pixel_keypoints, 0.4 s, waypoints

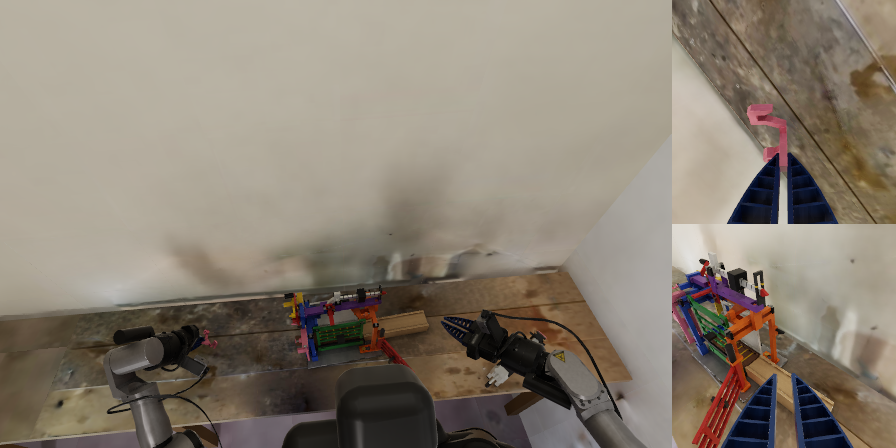R 312 277 977, -71 -24 66, 64 -59 48, 12. L -431 370 1104, 22 19 96, -51 86 -5, 5. Camera 1203, -3 -65 -76

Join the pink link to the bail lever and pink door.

R653676500608651502612643498 L368688482404676466405670463
